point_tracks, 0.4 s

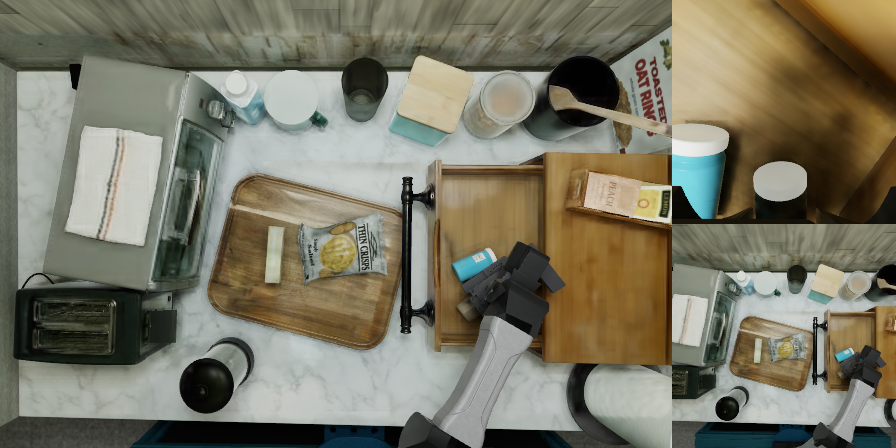R 290 162 982, 25 8 96, 56 80 -21, 55. Camera 1059, -1 -4 -100
0: (481.1, 309.3, 0.867)
1: (467.7, 288.6, 0.990)
2: (490.6, 319.5, 0.975)

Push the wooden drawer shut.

0: (479.7, 330.6, 0.769)
1: (474.1, 292.9, 0.883)
2: (495.4, 324.9, 0.877)
